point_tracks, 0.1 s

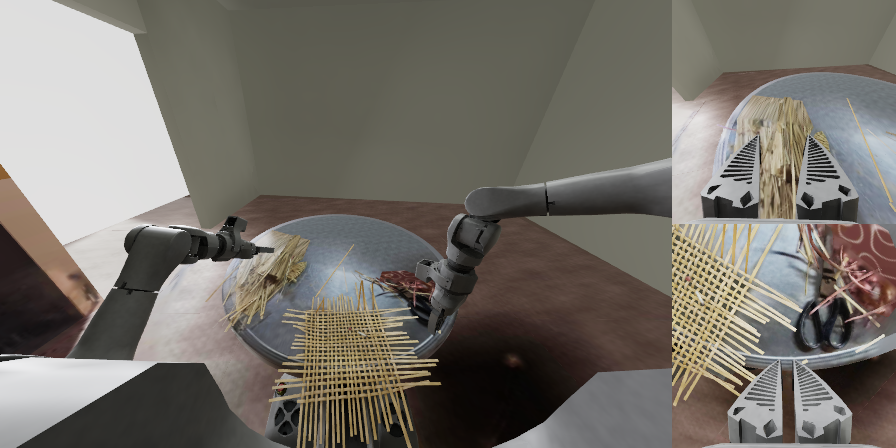R 301 317 585, -1 89 45, 81 -26 52, 19. L -297 99 770, 17 16 97, 98 11 -19, 80. Base. Camera 592, 1 -89 -46
0: (445.4, 300.0, 0.530)
1: (431.2, 331.5, 0.574)
2: (438.1, 324.6, 0.595)
10: (242.7, 247.4, 0.653)
11: (273.3, 250.4, 0.761)
12: (250.8, 247.2, 0.779)
base: (0.000, 0.000, 0.000)

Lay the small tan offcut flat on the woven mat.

0: (451.4, 301.9, 0.529)
1: (437.0, 333.7, 0.572)
2: (444.1, 326.7, 0.592)
10: (242.7, 247.4, 0.654)
11: (273.3, 250.4, 0.761)
12: (250.7, 247.1, 0.780)
